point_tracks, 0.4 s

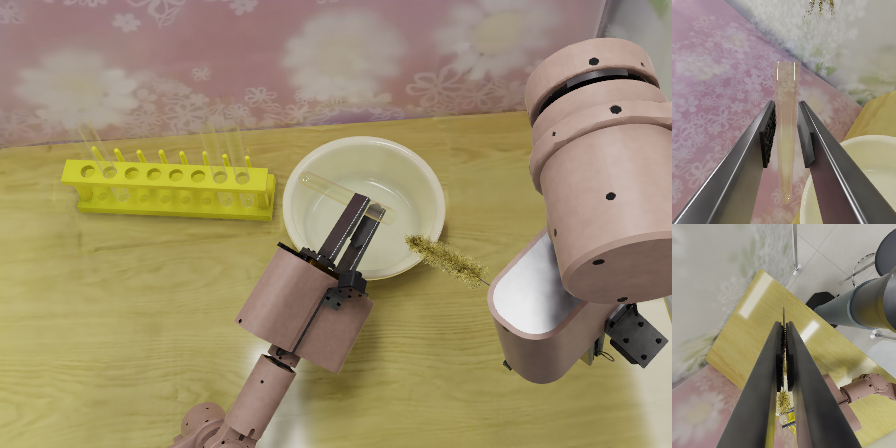R 209 102 588, 28 50 82, -71 68 -17, 2. L 35 -15 816, 49 -87 9, 67 44 60, 20. Camera 951, 0 -46 -89
0: (585.2, 283.8, 0.490)
1: (592.1, 335.6, 0.590)
2: (575.0, 354.1, 0.586)
10: (314.8, 300.7, 0.805)
11: (376.3, 218.4, 0.828)
12: (354.5, 203.1, 0.804)

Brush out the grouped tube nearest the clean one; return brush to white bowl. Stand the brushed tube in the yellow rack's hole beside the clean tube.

0: (576.0, 279.6, 0.495)
1: (583.7, 331.3, 0.596)
2: (568.3, 348.0, 0.592)
10: (317.9, 309.6, 0.807)
11: (379.7, 227.6, 0.825)
12: (366.2, 217.2, 0.808)
